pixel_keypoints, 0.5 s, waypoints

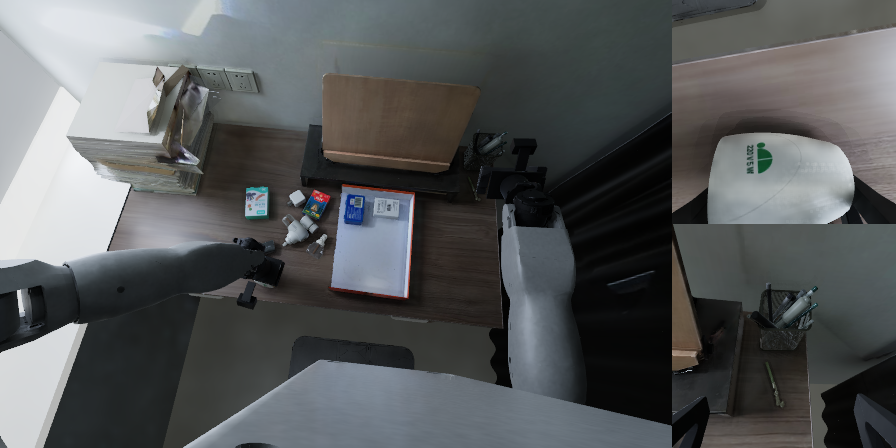R 408 -128 804, 18 -51 84, 98 6 -18, 89. L -196 141 937, 1 34 94, -96 -25 10, 60. Base. Head 5 69. Camera 945, -1 -35 -94

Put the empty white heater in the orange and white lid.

R680453500 L421562488423577484436581490 B500500500 E500500
